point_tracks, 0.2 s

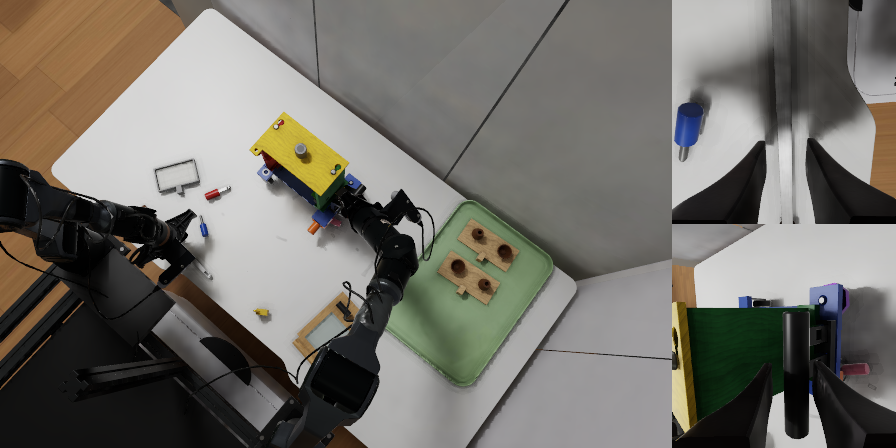R 30 -46 1068, -38 -46 80, 55 59 60, 29. L -371 46 1181, -1 19 98, -70 70 -14, 29. Camera 1191, 0 -22 -98
0: (375.4, 228.9, 0.972)
1: (343.8, 194.7, 1.054)
2: (356.3, 209.0, 1.083)
10: (158.5, 235.2, 1.063)
11: (168.0, 251.1, 1.178)
12: (183.7, 236.3, 1.185)

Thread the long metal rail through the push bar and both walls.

0: (375.4, 228.9, 0.972)
1: (343.8, 194.6, 1.054)
2: (356.3, 209.1, 1.083)
10: (158.1, 235.7, 1.074)
11: (165.8, 251.1, 1.188)
12: (181.3, 236.9, 1.195)
